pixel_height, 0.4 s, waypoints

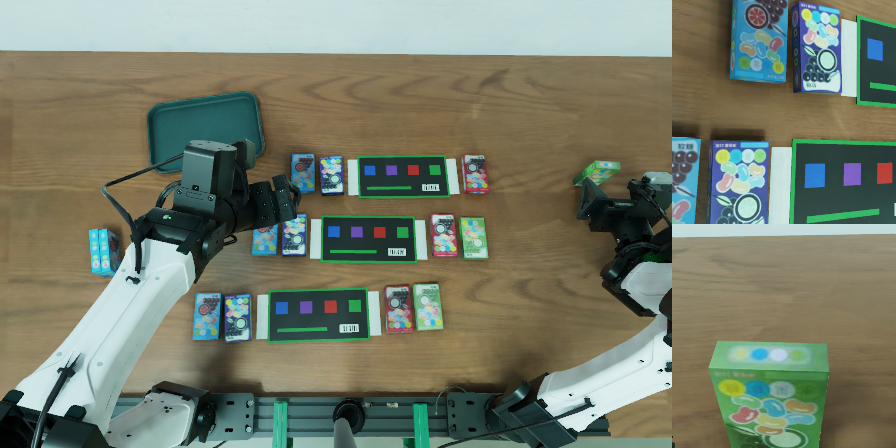R 525 729 337, 5 27 96, 100 0 -5, 82. L -100 652 272, 37 78 51, 89 -45 3, 89. Camera 799, 1 94 33, 100 -1 0

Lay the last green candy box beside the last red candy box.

R602179052497501502501 L272200147500500500501
